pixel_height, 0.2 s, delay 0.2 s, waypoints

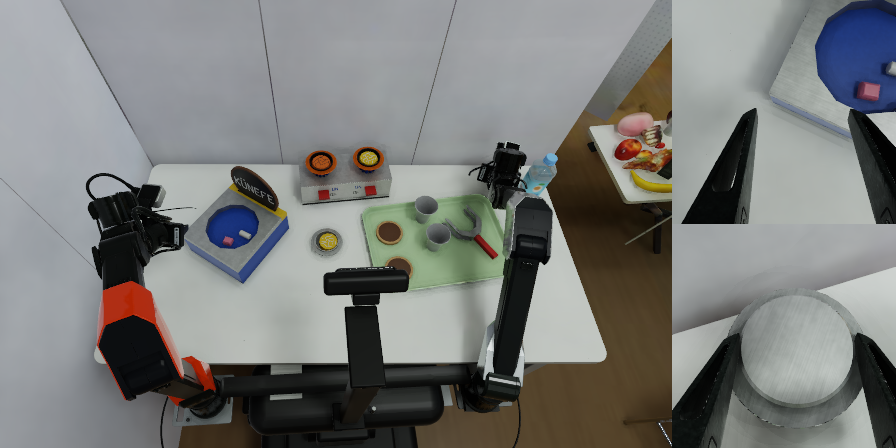R 492 913 767, 29 52 80, 94 -1 -34, 65. L -353 762 467, 8 71 70, 99 -1 -11, 53. Camera 955, 1 85 53, 100 -1 0

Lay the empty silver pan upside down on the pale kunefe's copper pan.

R497170046502500500479 L173227194500501500501
